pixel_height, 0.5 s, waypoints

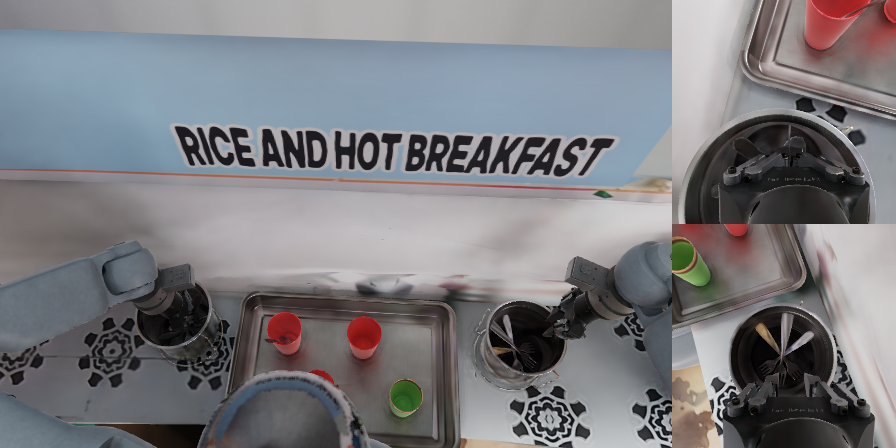R 396 1034 356, -19 98 8, 39 0 92, 30. L -316 1151 409, 20 98 4, 19 0 -98, 1. Camera 1232, -1 87 50, 100 1 0

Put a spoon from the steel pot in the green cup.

R548327198500500500499 L198320098500500500499
